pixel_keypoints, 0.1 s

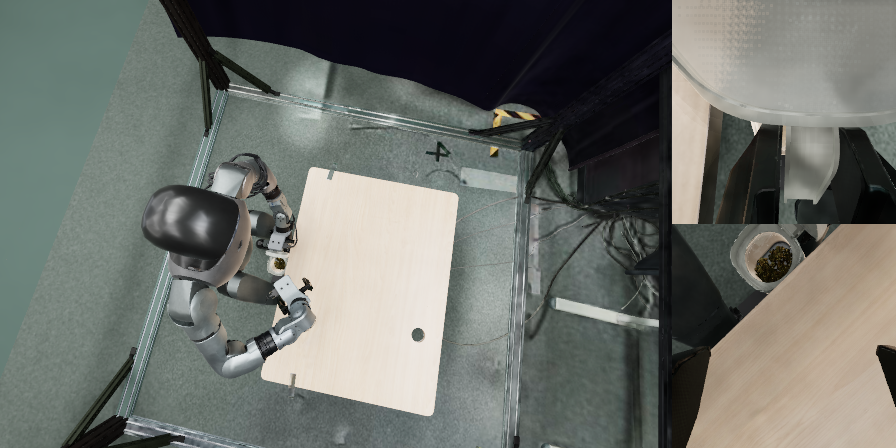R -138 205 891, -31 -26 92, 83 -54 13, 81. L -210 106 1068, -15 82 55, -98 -20 3, 20. Camera 1043, 0 -20 -98

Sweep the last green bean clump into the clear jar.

R464625500443609499471581501 L447503497442540498447542498
